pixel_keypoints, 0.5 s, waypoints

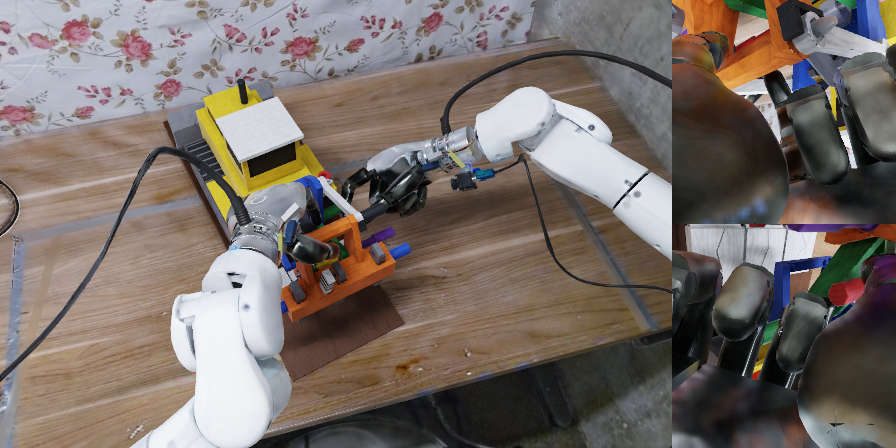R 27 -8 865, -78 61 -16, 39 27 -88, 29, tips 51 -134 243, 53 -173 242, 48 -134 149, 70 -130 139, 78 -143 115. L -18 14 768, 43 27 86, -48 -74 47, 32, tips -26 136 239, -26 176 239, -7 147 143, 14 148 139, 24 161 123. Camera 893, 0 -56 -83

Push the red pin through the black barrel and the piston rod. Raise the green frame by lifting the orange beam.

R576422500511487495522496506t502495498i501504498r500500500 L445476504483498500497532507t502505498i502495498m500500500
